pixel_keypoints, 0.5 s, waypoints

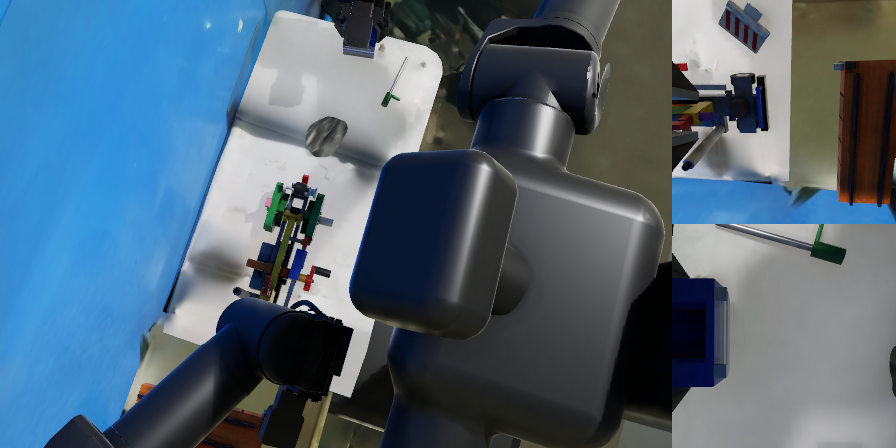R 52 -388 1206, -2 30 95, -99 -16 3, 64. L -90 172 921, -34 4 94, -90 -32 -31, 25. Camera 1150, 0 -19 -98

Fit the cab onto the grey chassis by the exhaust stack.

R530143468537204471516200470 L463683500428658499456672501
